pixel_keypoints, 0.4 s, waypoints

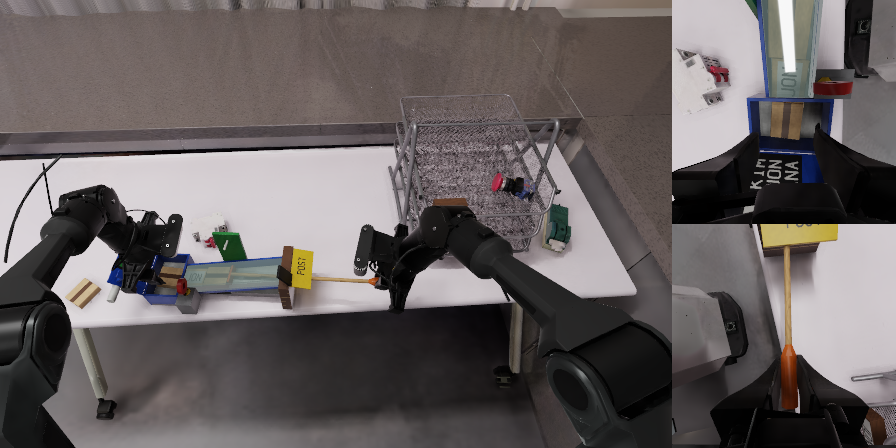R 83 106 735, -34 46 82, 14 -84 53, 16. L -352 83 784, 8 49 87, -4 87 -48, 57. Camera 773, 1 -58 -82

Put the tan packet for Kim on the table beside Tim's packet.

R576546500543591506545576494 L310532576329604551343552562
